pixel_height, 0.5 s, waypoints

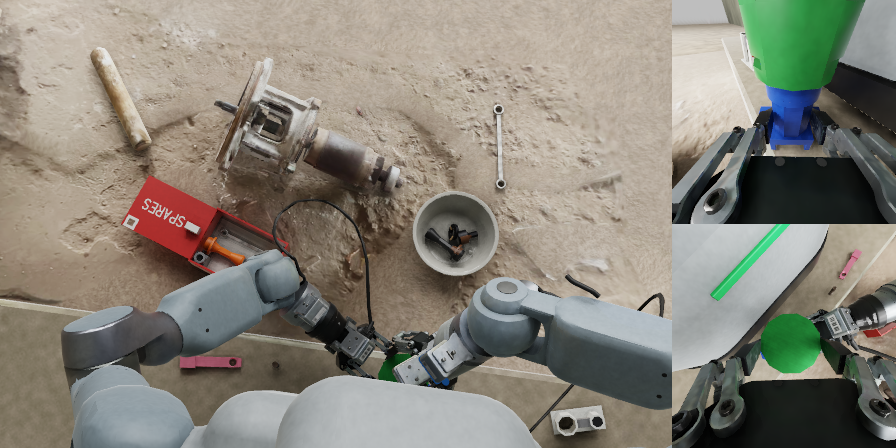R 107 1274 15, -38 89 -25, -55 0 84, 80. L 111 1391 14, 75 35 -56, -60 0 -80, 44. Camera 1551, 0 98 21, 100 0 0

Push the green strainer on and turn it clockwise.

R402380277499571499459 L399381159500500500456
